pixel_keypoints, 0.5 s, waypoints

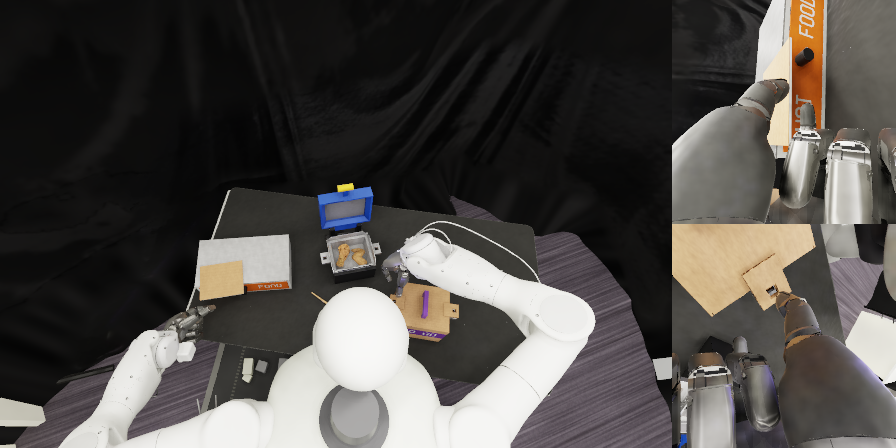R 182 188 1121, 8 80 60, 24 57 -79, 55, tips -47 -66 205, -45 -134 203, -23 -72 106, -6 -78 95, 15 -80 89. L -389 265 1157, 81 -31 49, -44 24 87, 24, tips -44 82 198, -41 115 198, -18 76 104, 0 81 93, 21 83 87. Camera 1243, 0 -48 -88

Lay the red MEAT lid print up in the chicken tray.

R560548500555578503565607497t500500500 L347649542381614528377607521i500500500r500500500l500500500
